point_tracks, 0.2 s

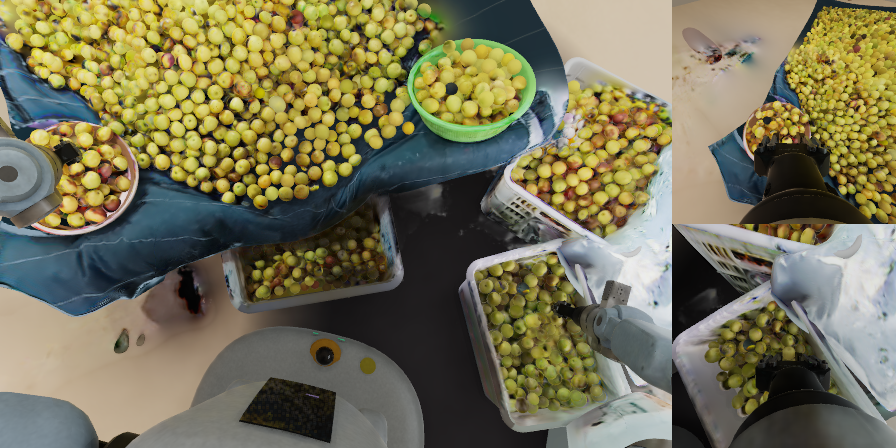R 563 215 1136, 7 6 100, 94 33 -8, 29. L -495 -116 815, -34 -20 92, 81 -56 17, 40. Camera 1357, 0 -24 -97
0: (582.0, 316.2, 1.016)
1: (549.6, 305.7, 1.138)
2: (568.8, 312.5, 1.134)
10: (45.5, 165.1, 0.704)
11: (77.8, 150.8, 0.820)
12: (47.3, 168.6, 0.810)

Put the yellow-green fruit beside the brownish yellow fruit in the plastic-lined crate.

0: (580.6, 315.6, 1.022)
1: (549.6, 305.5, 1.144)
2: (566.8, 311.6, 1.140)
10: (45.5, 165.1, 0.705)
11: (78.0, 150.8, 0.820)
12: (47.0, 168.8, 0.810)
